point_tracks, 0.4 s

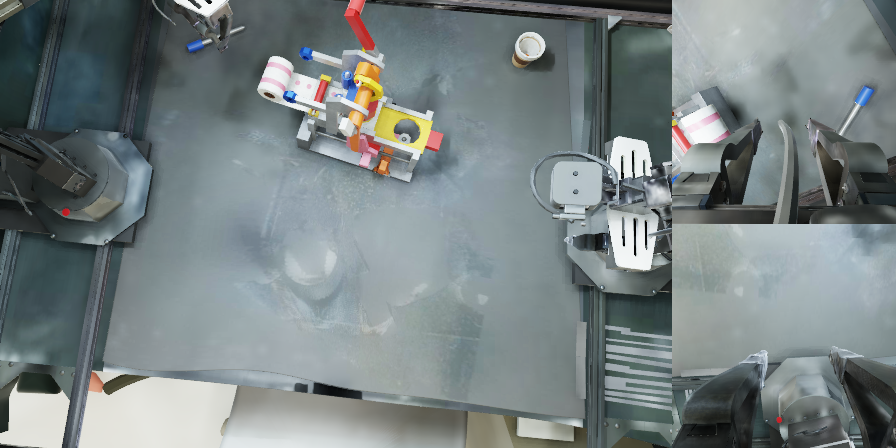R 313 -6 689, -26 16 95, 10 -98 19, 48. L -198 -299 840, 19 37 91, -68 -63 39, 41. Camera 919, 1 -19 -98
0: (648.9, 200.5, 0.575)
1: (573.0, 244.8, 0.682)
2: (573.5, 194.3, 0.696)
10: (178.0, -21.7, 0.730)
11: (201.7, 28.6, 0.852)
12: (223.8, 47.1, 0.828)

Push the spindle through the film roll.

0: (637.6, 203.3, 0.581)
1: (567.8, 247.3, 0.690)
2: (568.1, 196.7, 0.703)
10: (170.0, -19.8, 0.765)
11: (187.7, 21.9, 0.888)
12: (205.3, 45.3, 0.871)
